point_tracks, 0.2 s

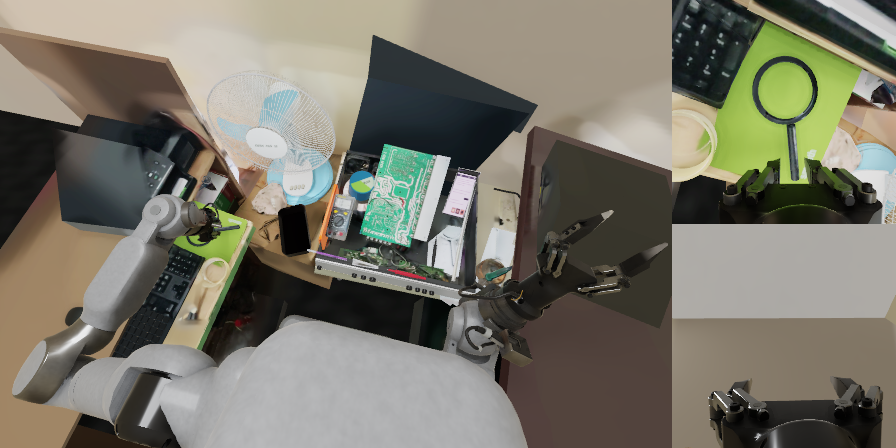R 382 9 435, 42 -63 -65, 88 46 12, 88. L -354 12 1029, 3 9 100, -8 -99 9, 26. Camera 1028, 0 -37 -93
0: (555.4, 280.1, 0.513)
1: (601.3, 211.4, 0.428)
2: (666.4, 250.1, 0.441)
10: (202.4, 224.5, 0.909)
11: (218.7, 220.5, 1.031)
12: (219.5, 235.7, 1.027)

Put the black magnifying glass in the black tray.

10: (203.2, 221.5, 0.913)
11: (218.7, 219.4, 1.035)
12: (220.1, 234.3, 1.029)
